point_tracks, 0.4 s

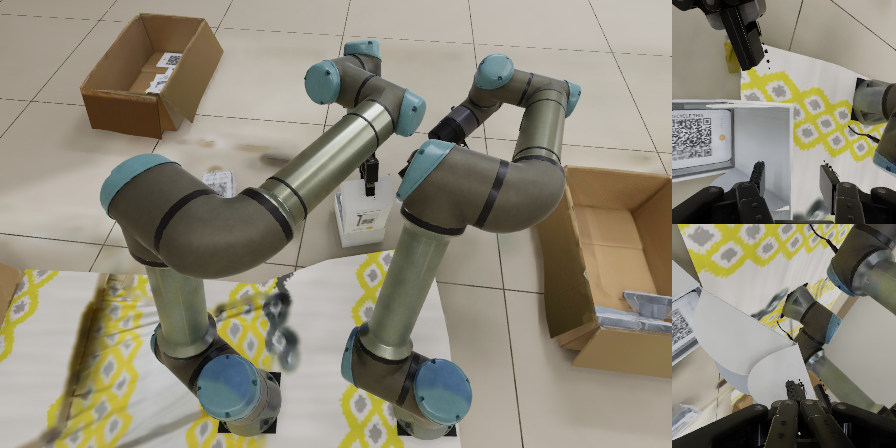R 174 -127 949, -74 67 -5, 21 15 -97, 0. L 78 -89 917, 9 87 49, 14 48 -87, 49. Camera 1005, -1 -54 -84
0: (439.3, 142.3, 0.955)
1: (403.3, 173.6, 0.959)
2: (406.4, 173.8, 0.939)
10: (365.5, 139.7, 0.858)
11: (370.9, 193.5, 0.887)
12: (365.0, 182.4, 0.947)

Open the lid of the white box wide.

0: (439.7, 142.9, 0.957)
1: (403.7, 174.0, 0.960)
2: (406.7, 174.0, 0.941)
10: (365.7, 141.7, 0.861)
11: (371.1, 195.3, 0.888)
12: (365.2, 184.5, 0.948)
